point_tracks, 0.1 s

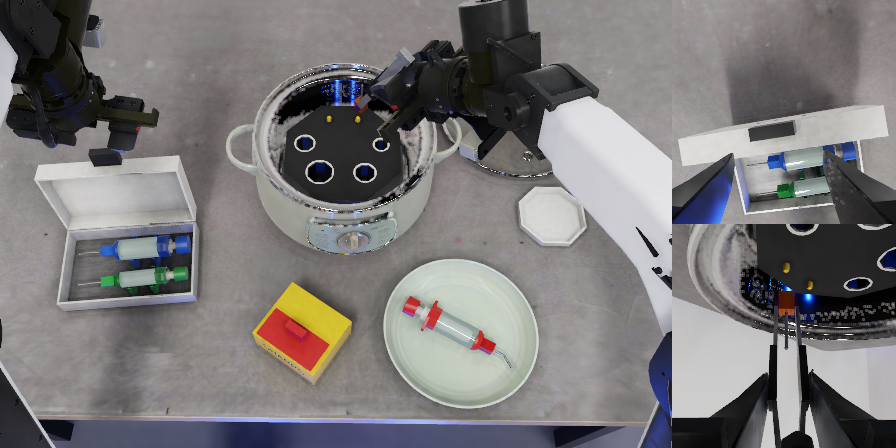R 58 -169 711, -59 -21 78, -66 68 -31, 24. L -278 -94 689, -9 29 95, 99 13 5, 54. Camera 754, 0 -47 -88
0: (459.7, 85.2, 0.617)
1: (396.3, 71.8, 0.718)
2: (373.0, 94.1, 0.704)
10: (59.8, 90.7, 0.574)
11: (128.9, 147.2, 0.691)
12: (64.0, 138.6, 0.687)

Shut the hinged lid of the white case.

0: (454.9, 93.5, 0.633)
1: (394.7, 78.7, 0.734)
2: (371.6, 97.5, 0.720)
10: (53.9, 86.8, 0.579)
11: (128.1, 142.4, 0.695)
12: (62.5, 139.4, 0.692)
